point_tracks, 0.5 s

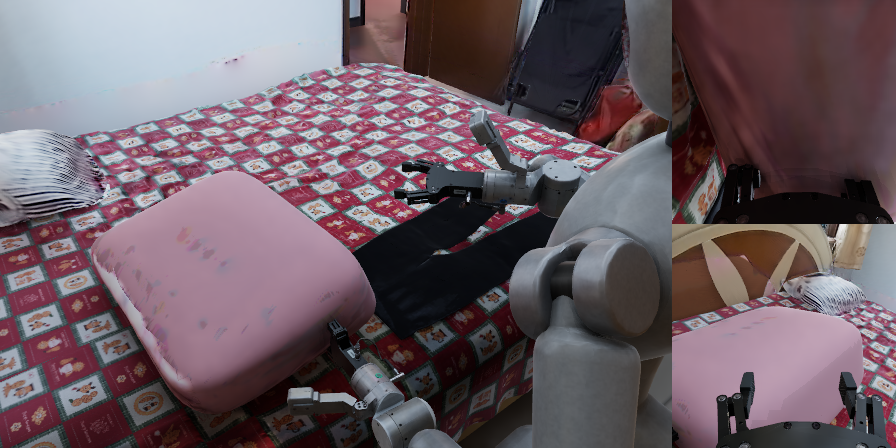R 126 -79 955, -95 -9 28, 27 -68 68, 69. L -18 207 1020, -48 -41 77, -8 -86 -50, 51. Camera 880, 0 -83 -56
0: (475.0, 184.9, 0.921)
1: (401.6, 196.2, 0.924)
2: (410.4, 165.2, 0.985)
10: (359.3, 371.0, 0.927)
11: (325.2, 317.8, 1.003)
12: (328.4, 345.8, 1.038)

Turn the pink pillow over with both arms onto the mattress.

0: (475.0, 184.9, 0.920)
1: (401.6, 196.2, 0.924)
2: (410.5, 165.2, 0.985)
10: (368.3, 380.9, 0.904)
11: (332.5, 321.6, 0.974)
12: (336.1, 357.5, 1.019)
